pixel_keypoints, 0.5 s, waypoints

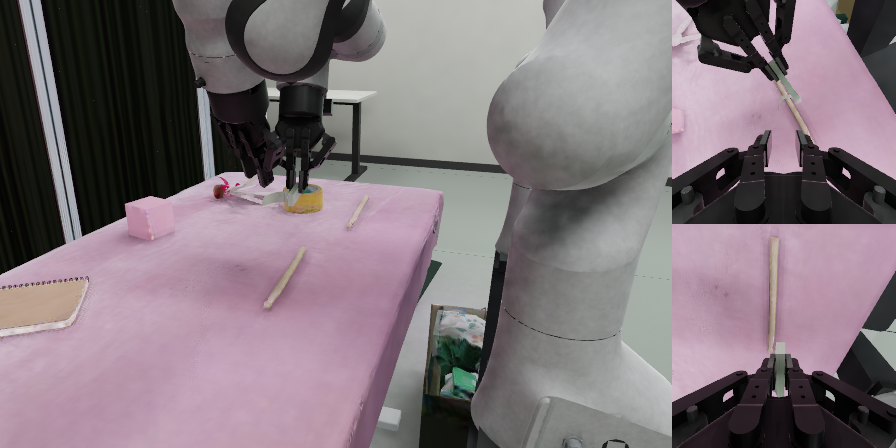R -66 -72 822, -5 100 1, 99 5 -11, 9. L -116 -80 711, 7 68 73, 75 45 -49, 26. Camera 399, 1 -94 -35

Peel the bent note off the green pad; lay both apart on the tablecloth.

R464331488454437487466438488 L404321505433434504411413507
